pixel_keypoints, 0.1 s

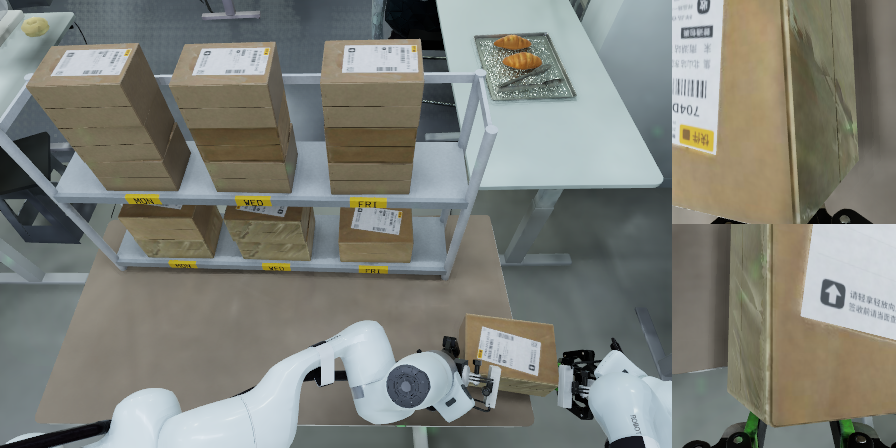R 489 339 983, -32 11 94, 11 -98 15, 42. L 279 322 1021, 48 16 86, -11 99 -12, 0. Camera 1118, -6 -56 -82

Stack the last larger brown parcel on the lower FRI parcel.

R742713497696722496696675498 L595714477608697486608679482
